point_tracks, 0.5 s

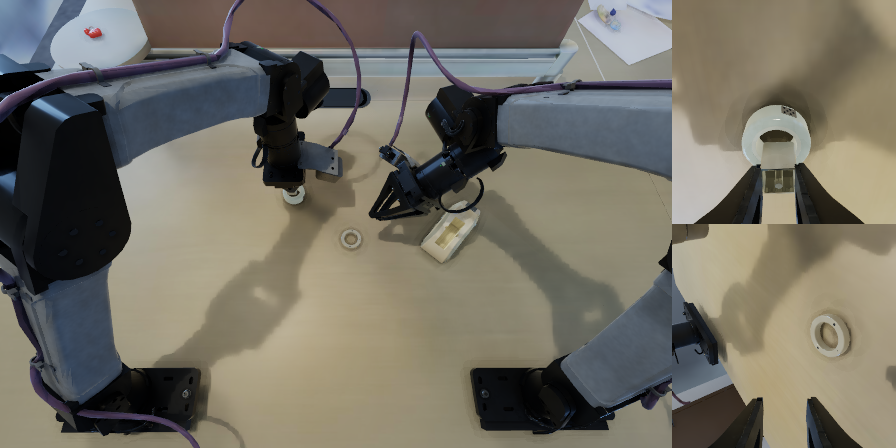R 75 -18 514, -73 50 46, 59 12 80, 22. L -87 -79 585, -1 40 92, 1 92 -40, 17. Camera 559, 0 -39 -92
0: (443.9, 172.5, 0.459)
1: (374.4, 211.4, 0.498)
2: (386.0, 215.0, 0.531)
10: (281.2, 142.9, 0.475)
11: (290.4, 191.4, 0.578)
12: (291.3, 175.0, 0.592)

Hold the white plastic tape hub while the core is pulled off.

0: (443.8, 172.7, 0.459)
1: (374.3, 211.6, 0.498)
2: (386.0, 215.2, 0.532)
10: (282.0, 140.0, 0.472)
11: (291.6, 187.5, 0.577)
12: (292.4, 173.7, 0.589)
